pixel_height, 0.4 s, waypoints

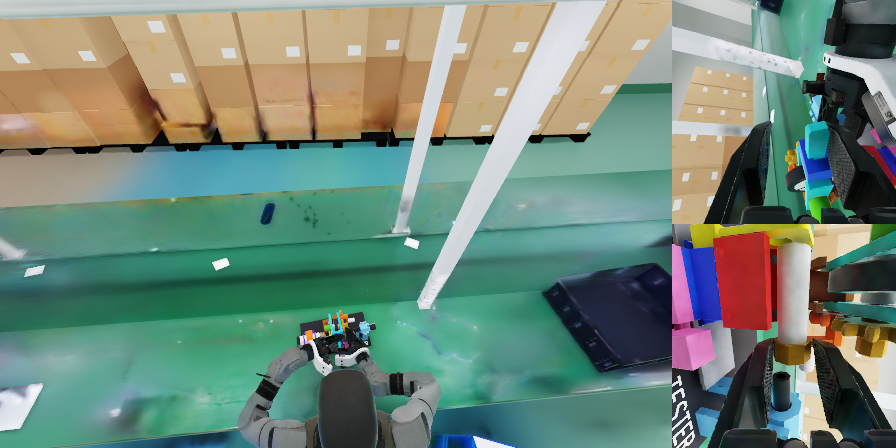R 32 1043 377, -42 26 87, -4 -96 27, 26. L 8 949 313, 88 27 39, -13 93 -35, 36. Camera 1129, -1 75 66, 100 1 0

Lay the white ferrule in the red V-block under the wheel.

R348333080500501499474 L342342180500500500499
